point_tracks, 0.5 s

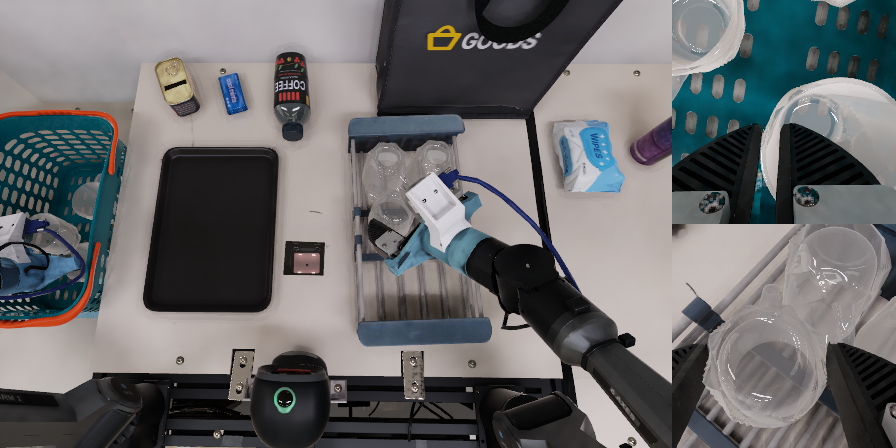R 97 -20 635, -45 -34 83, 77 -61 17, 68. L -514 82 766, 3 0 100, 98 -19 -3, 8. Camera 832, -1 -28 -96
0: (447.6, 239.3, 0.536)
1: (375.6, 228.4, 0.628)
2: (416.8, 195.1, 0.643)
10: (18.9, 274.4, 0.646)
11: (77.3, 264.9, 0.765)
12: (63.2, 267.7, 0.766)

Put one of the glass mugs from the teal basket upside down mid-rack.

0: (444.5, 238.2, 0.538)
1: (369.2, 230.7, 0.627)
2: (415.3, 192.3, 0.646)
10: (-27.2, 258.9, 0.572)
11: (42.9, 250.5, 0.692)
12: (31.9, 252.6, 0.692)
